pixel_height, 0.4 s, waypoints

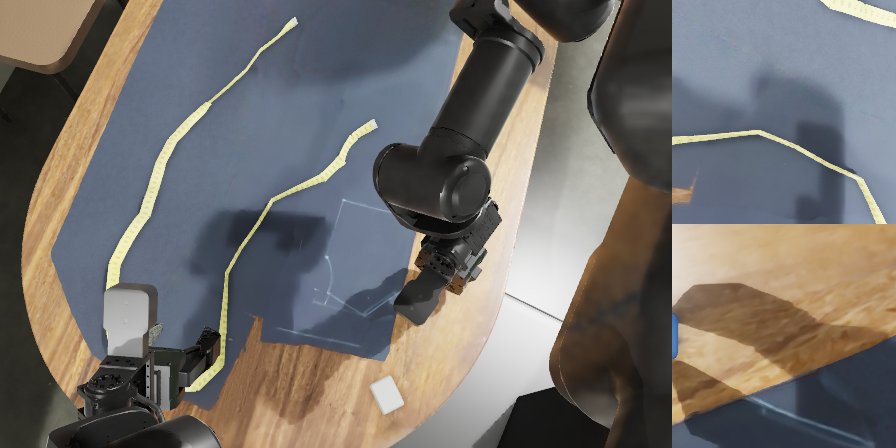R 170 937 258, 3 100 3, -79 0 61, 27. L -213 816 149, 4 84 54, 100 0 -7, 60. Camera 951, 0 94 35, 100 0 0

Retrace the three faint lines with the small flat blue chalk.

R436279016500501501473 L184329136500500499501
